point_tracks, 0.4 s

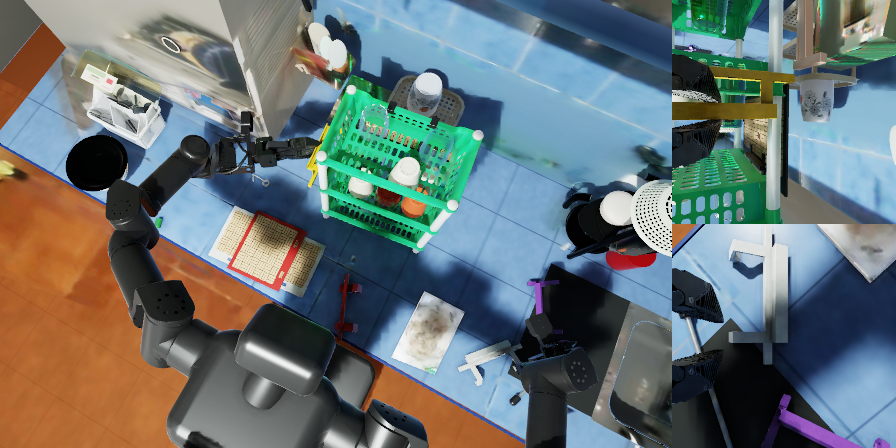R 546 400 1275, 0 29 96, 94 -32 10, 30. L -52 -215 1235, 99 -12 3, 0 -29 -96, 18. Camera 1435, 0 -27 -96
0: (545.5, 364.0, 1.161)
1: (518.8, 366.8, 1.273)
2: (534.4, 360.7, 1.278)
10: (274.2, 151.6, 1.231)
11: (317.0, 143.3, 1.217)
12: (317.6, 149.6, 1.253)

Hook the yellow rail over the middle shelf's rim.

0: (545.6, 364.0, 1.161)
1: (518.9, 366.9, 1.273)
2: (534.5, 360.7, 1.278)
10: (281.4, 156.0, 1.231)
11: (324.4, 149.3, 1.227)
12: (324.5, 152.4, 1.247)
